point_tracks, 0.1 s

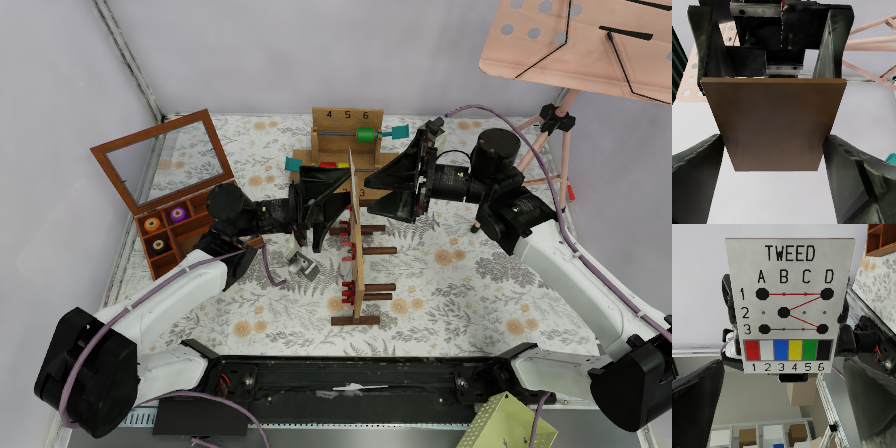R 62 -51 652, -97 -15 20, 13 39 91, 86. L 17 -57 667, 99 -10 -10, 13 41 90, 75. Camera 896, 1 -50 -87
0: (449.4, 202.9, 0.628)
1: (372.5, 176.5, 0.604)
2: (375.1, 207.0, 0.700)
10: (275.9, 197.5, 0.678)
11: (349.1, 202.9, 0.709)
12: (343.0, 174.8, 0.624)

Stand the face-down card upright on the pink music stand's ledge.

0: (443.1, 205.6, 0.633)
1: (366.2, 179.8, 0.608)
2: (369.7, 210.6, 0.705)
10: (276.0, 197.5, 0.678)
11: (348.7, 201.0, 0.703)
12: (343.6, 177.2, 0.631)
